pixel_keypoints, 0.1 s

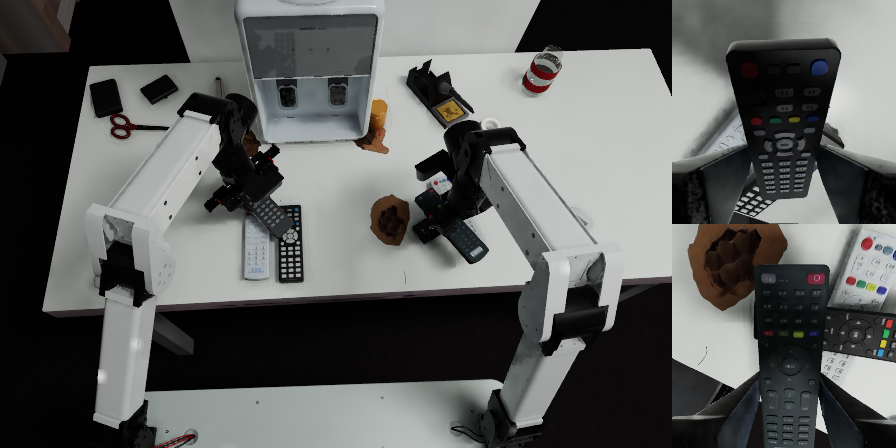R 220 -1 899, -2 44 90, 82 -51 27, 45. L -155 -47 927, 21 51 84, 71 -66 23, 47. Camera 893, 3 -41 -91

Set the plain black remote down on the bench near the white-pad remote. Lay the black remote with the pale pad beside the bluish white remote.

R588454495571502504581499489 L380424485405487472395492486
